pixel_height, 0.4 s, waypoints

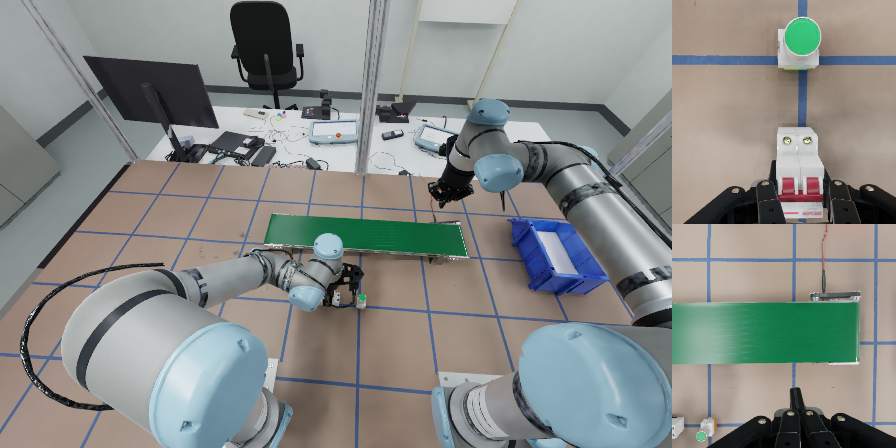R 333 605 566, 1 100 10, 100 -1 -6, 0. L -9 889 391, 0 100 0, -7 0 -100, 37. Camera 933, 1 78 62, 100 -2 0

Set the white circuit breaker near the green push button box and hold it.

L329296043500500500463
